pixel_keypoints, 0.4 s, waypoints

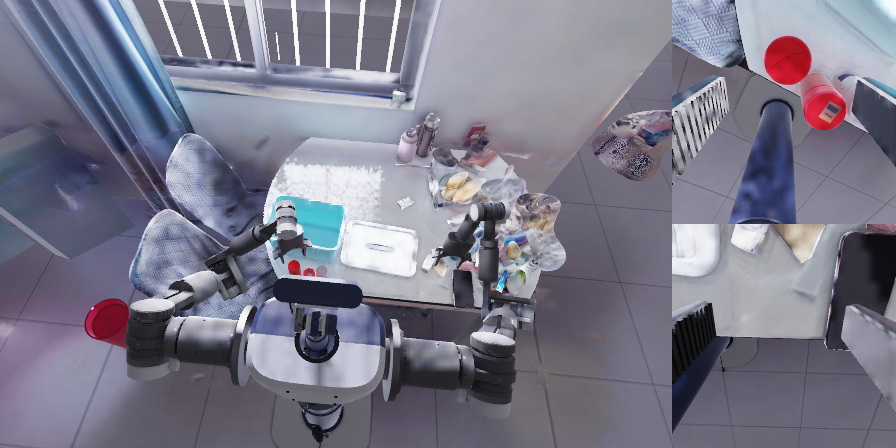R 412 154 1407, -4 57 82, 100 10 -2, 75. L -157 124 1380, -3 51 86, 92 -32 22, 74. Camera 1428, 2 -52 -85

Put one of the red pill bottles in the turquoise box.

R619538499 L460551558472557559449570560
